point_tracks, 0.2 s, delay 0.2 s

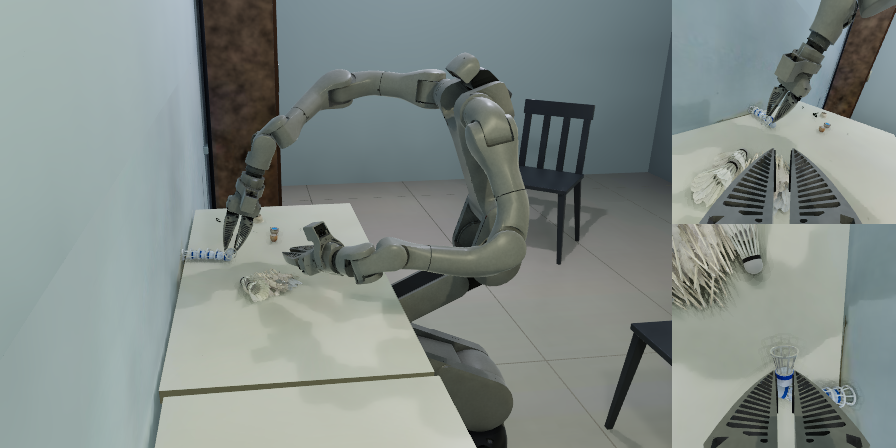R -322 72 2016, -33 91 25, -93 -26 -27, 20. L -127 81 1817, -58 -2 82, 75 -41 52, 19. Camera 816, 0 -94 -34
0: (242.2, 211.6, 1.986)
1: (237.0, 249.2, 2.022)
2: (224.3, 245.9, 2.011)
10: (313.8, 256.2, 1.719)
11: (295.4, 250.4, 1.827)
12: (284.3, 256.5, 1.807)

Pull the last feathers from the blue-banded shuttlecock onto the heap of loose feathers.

0: (235.0, 216.9, 1.976)
1: (232.2, 253.4, 2.020)
2: (225.7, 252.5, 2.016)
10: (313.8, 256.2, 1.719)
11: (295.6, 250.3, 1.828)
12: (284.1, 256.6, 1.807)
